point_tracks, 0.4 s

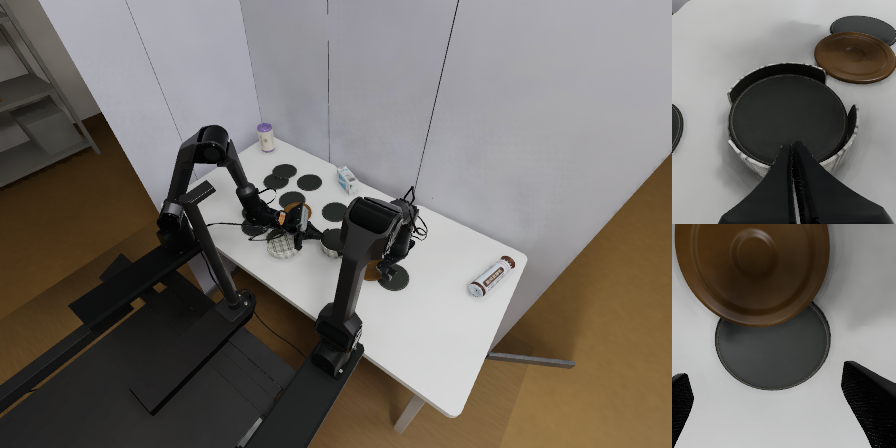R 176 127 1002, 1 71 71, 58 -58 57, 99. L -54 39 1100, 87 35 36, -2 74 -67, 0. Camera 890, 0 -67 -74
0: (398.8, 239.2, 0.917)
1: (384.4, 279.1, 0.968)
2: (402.9, 253.5, 1.036)
10: (286.8, 223.1, 1.057)
11: (319.7, 238.0, 1.093)
12: (320.0, 233.5, 1.107)

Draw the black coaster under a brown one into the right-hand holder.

0: (408.6, 245.6, 0.908)
1: (393.3, 284.9, 0.962)
2: (411.3, 257.7, 1.029)
10: (286.8, 223.2, 1.057)
11: (319.7, 238.1, 1.093)
12: (320.0, 233.5, 1.107)
